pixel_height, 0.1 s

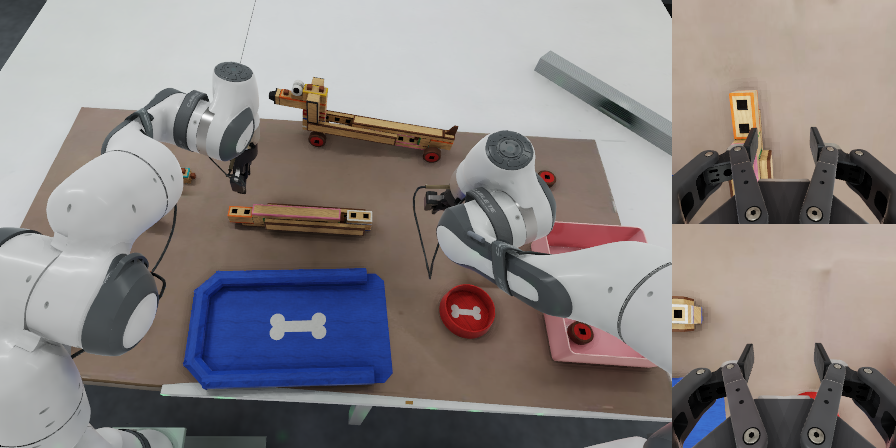R 270 807 521, 1 95 31, 100 0 -1, 65. L -214 869 639, -11 99 1, 9 0 100, 55. Camera 975, 2 86 51, 100 -2 0

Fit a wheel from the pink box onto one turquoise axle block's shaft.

R468216167497501500501 L236176101502498516501
